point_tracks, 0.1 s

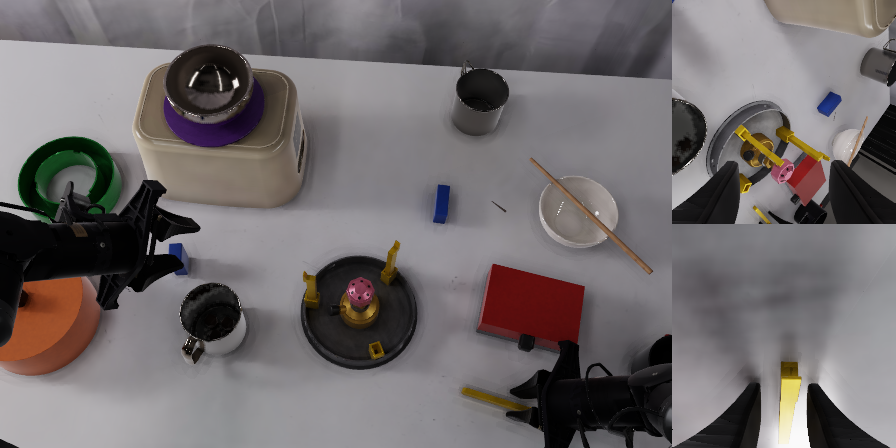R 250 245 954, -49 24 84, -29 86 -42, 25. L -190 23 847, 60 -2 80, 44 -83 -36, 48. Camera 981, 0 -44 -90
0: (591.3, 402.4, 0.854)
1: (523.7, 389.1, 0.963)
2: (517.8, 421.1, 0.945)
10: (89.8, 248.7, 0.751)
11: (188.1, 220.2, 0.835)
12: (168.1, 266.1, 0.859)

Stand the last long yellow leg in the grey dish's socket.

0: (590.3, 404.2, 0.857)
1: (523.2, 390.4, 0.967)
2: (516.8, 422.7, 0.948)
10: (89.9, 248.7, 0.751)
11: (188.3, 219.9, 0.834)
12: (168.2, 266.1, 0.859)
